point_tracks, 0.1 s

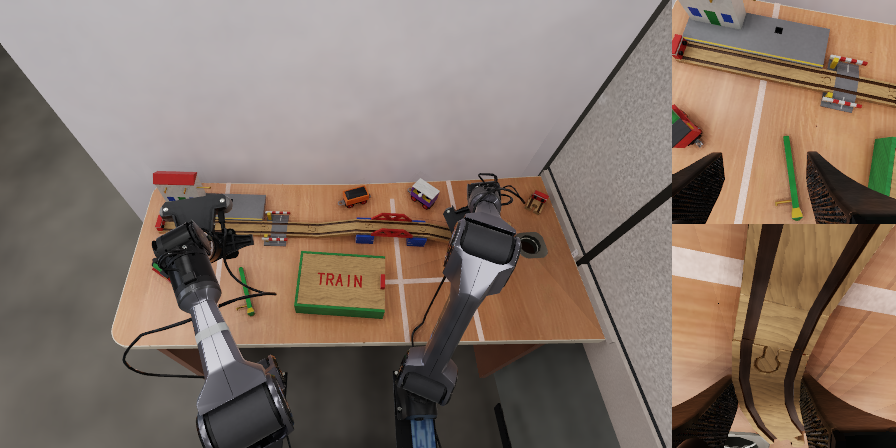R 382 30 1032, 33 40 85, -23 -84 49, 40. L -241 45 809, -9 5 99, 98 -17 10, 53. Camera 921, 0 -50 -86
0: (486.4, 216.0, 0.930)
1: (491.9, 246.2, 1.018)
2: (482.1, 226.0, 1.047)
10: (200.0, 246.8, 0.689)
11: (232.9, 243.4, 0.812)
12: (195.7, 249.7, 0.805)

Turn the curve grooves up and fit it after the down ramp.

0: (486.4, 216.1, 0.930)
1: (490.8, 244.0, 1.021)
2: (483.2, 228.2, 1.044)
10: (200.1, 246.8, 0.689)
11: (233.4, 243.4, 0.812)
12: (195.5, 249.8, 0.805)
